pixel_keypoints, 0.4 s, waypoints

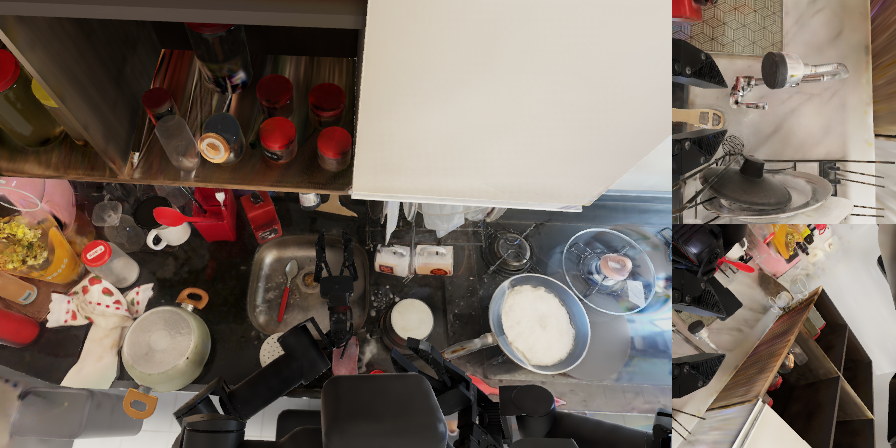R 134 252 855, -74 -67 -7, 61 -61 -50, 40. L -6 24 1069, -5 -95 30, 100 -4 4, 43. Camera 1197, 1 -43 -90

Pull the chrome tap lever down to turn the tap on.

R609744500557696498576677502 L502560516511488509483492508
